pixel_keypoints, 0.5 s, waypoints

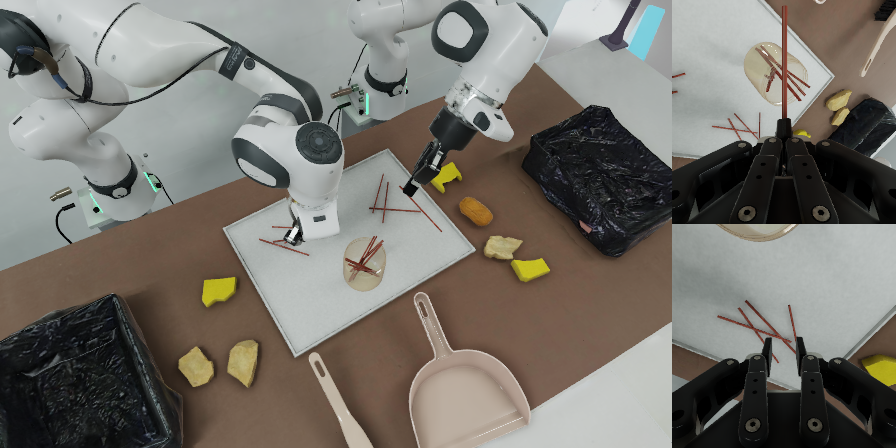R -65 16 986, -11 39 91, -52 76 -39, 27. L 141 -67 886, -48 73 49, -19 45 -87, 2. Camera 961, 0 -52 -85

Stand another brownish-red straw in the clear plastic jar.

R466493568464516559456545552 L585416455542496438538486427
